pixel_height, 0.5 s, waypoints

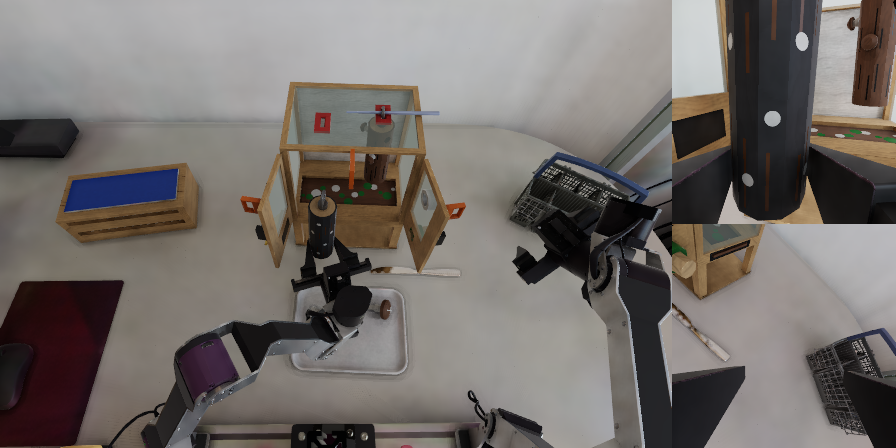R 386 580 332, 7 72 69, 74 -50 45, 81. L -26 682 373, -31 1 95, 95 3 31, 52. Camera 848, 1 85 52, 100 -1 0

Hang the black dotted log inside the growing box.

R572236242477505478501 L321231160499481502459
